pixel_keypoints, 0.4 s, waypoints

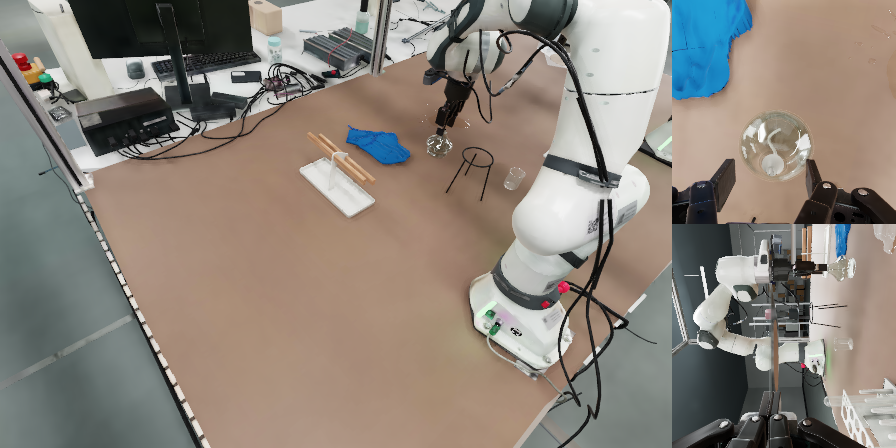R 824 -576 1280, -58 59 -56, -7 65 75, 3. L 345 -303 1185, -7 66 75, 63 -55 55, 61. Camera 774, 7 -65 -76

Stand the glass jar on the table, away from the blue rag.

R747232500740246503738252497 L618314513609361503603368522
